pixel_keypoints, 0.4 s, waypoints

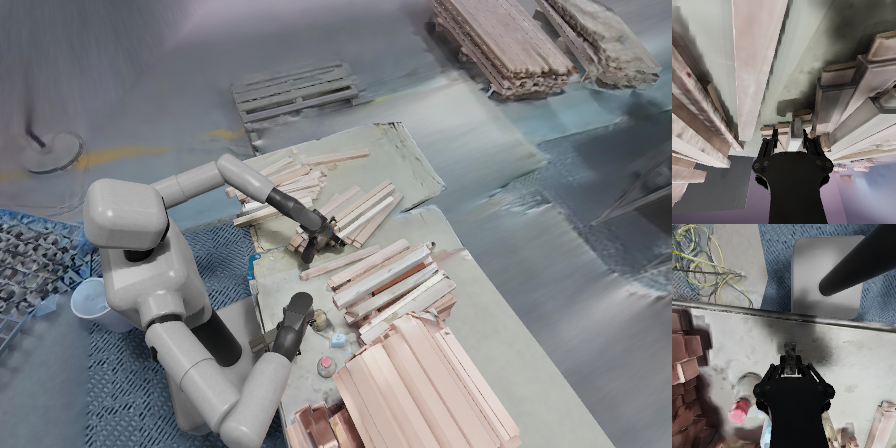R -151 411 1162, -20 65 74, -45 -73 51, 19. L 13 65 1408, 34 27 90, -68 -59 43, 41. Camera 1238, -1 -57 -82

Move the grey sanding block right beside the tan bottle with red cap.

R463688490460713495458705487 L493513501499518499508530503
